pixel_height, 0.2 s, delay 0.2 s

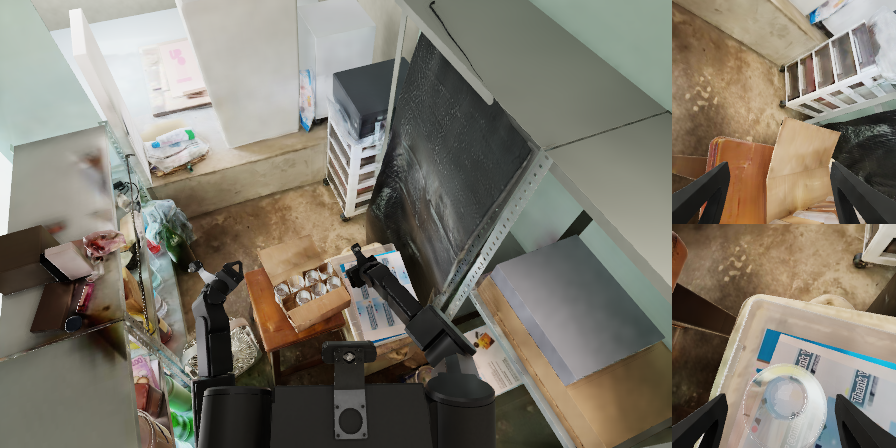R 90 1296 663, -35 77 53, 84 0 55, 69. L -298 1145 580, 20 48 86, 66 -71 24, 66. Camera 1289, 1 84 55, 100 -2 0

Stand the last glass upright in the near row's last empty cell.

R356268000500500500499 L233270144500500500501
